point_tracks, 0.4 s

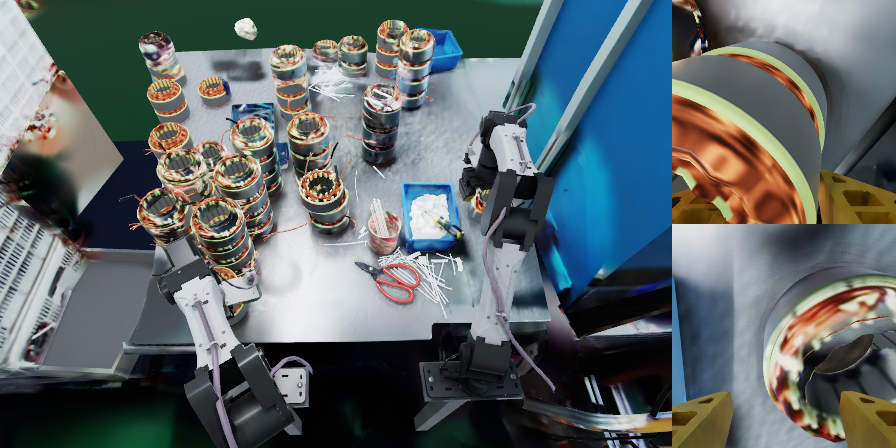R 391 -78 1035, 11 57 82, 99 -15 -3, 53. L -262 187 857, -7 38 92, 40 86 -32, 31. Camera 898, -3 -57 -82
0: (489.4, 164.9, 0.937)
1: (466.2, 197.5, 1.036)
2: (493.0, 193.4, 1.034)
10: (207.2, 295.8, 0.746)
11: (223.3, 317.5, 0.849)
12: (216.5, 296.4, 0.865)

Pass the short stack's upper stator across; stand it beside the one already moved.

0: (488.6, 160.0, 0.914)
1: (465.3, 192.8, 1.014)
2: (490.2, 190.3, 1.011)
10: (201.8, 293.6, 0.726)
11: (215.9, 305.3, 0.837)
12: (213.2, 296.8, 0.842)
